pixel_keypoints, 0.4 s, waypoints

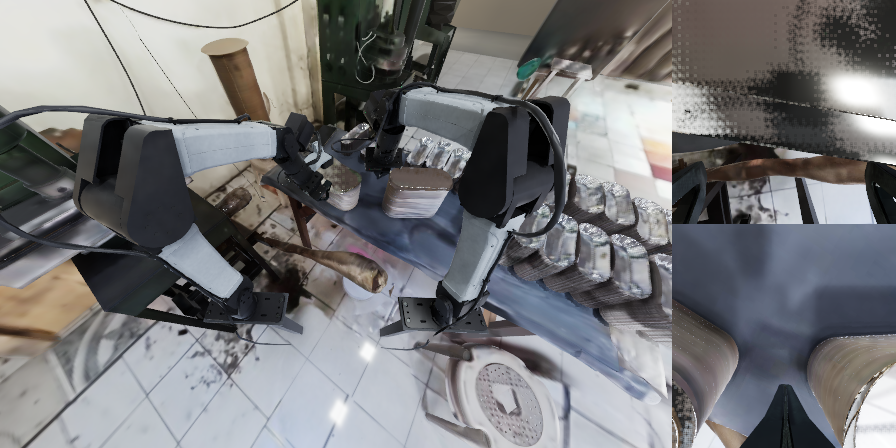R 137 -159 610, 3 35 94, 100 6 -6, 0. L -68 -113 613, 28 27 92, 75 54 -39, 97. Camera 545, -2 -55 -83

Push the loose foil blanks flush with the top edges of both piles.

R557393507545433504551433504 L473409532501454526474427528
